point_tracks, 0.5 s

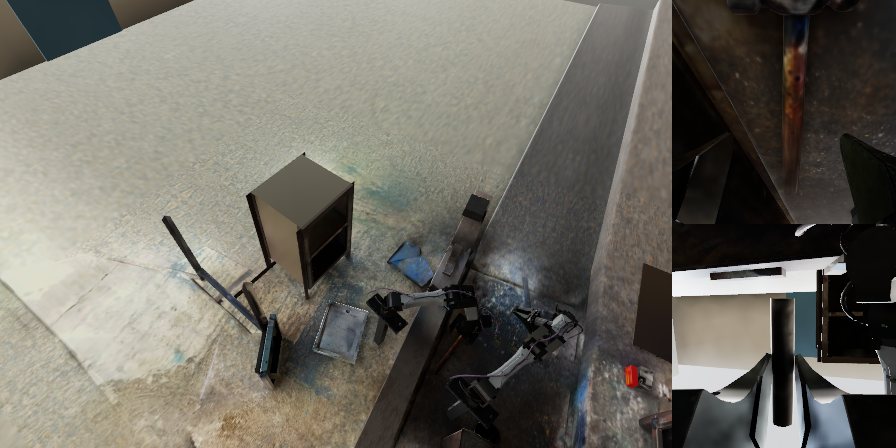R 879 428 1652, -52 -4 86, -75 51 -43, 19. L 673 614 1851, 12 55 83, 72 53 -46, 87. Camera 1971, 0 -62 -79
0: (542.3, 318.8, 1.549)
1: (518.8, 309.4, 1.660)
2: (514.7, 314.4, 1.643)
10: (463.7, 330.4, 1.752)
11: (468.2, 343.4, 1.827)
12: (451.0, 330.1, 1.875)

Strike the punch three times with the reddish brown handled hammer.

0: (542.3, 318.8, 1.549)
1: (517.8, 310.6, 1.656)
2: (515.7, 313.2, 1.647)
10: (464.3, 330.6, 1.754)
11: (469.7, 343.0, 1.829)
12: (452.1, 330.1, 1.878)
